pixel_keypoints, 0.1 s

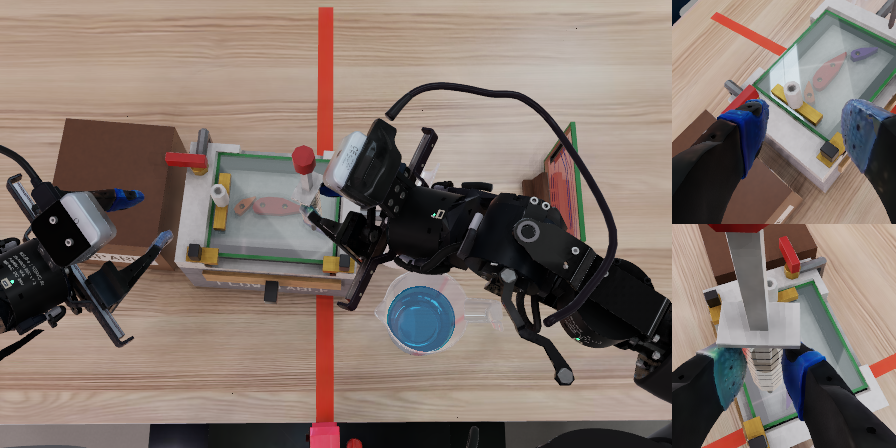R -21 -22 679, -77 -20 61, 44 -86 27, 18. L -164 -5 679, 67 -43 61, 58 81 -8, 37. Camera 896, 0 -29 -96

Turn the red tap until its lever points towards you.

R547465489430446490442410485 L192587501335534500296451501
